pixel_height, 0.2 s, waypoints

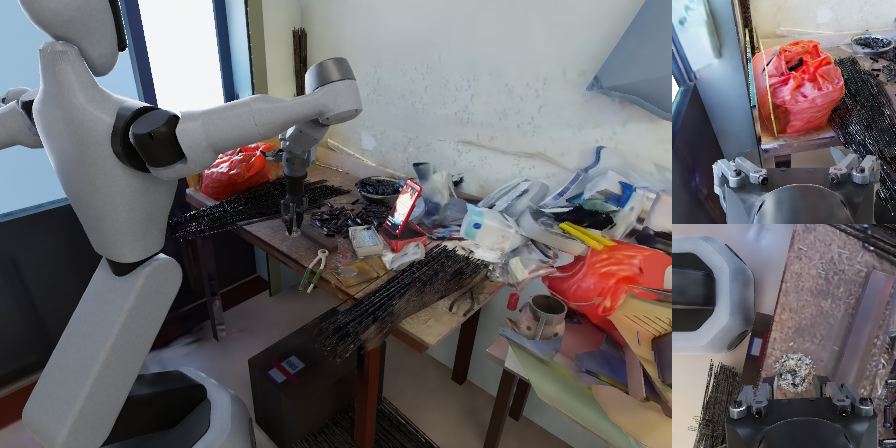R -126 637 1154, -6 100 1, 52 2 85, 42. L -722 461 1421, 67 58 45, 56 -1 -83, 90. Camera 681, 0 47 88, 100 0 0

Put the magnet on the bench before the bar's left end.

R284221046499509493458
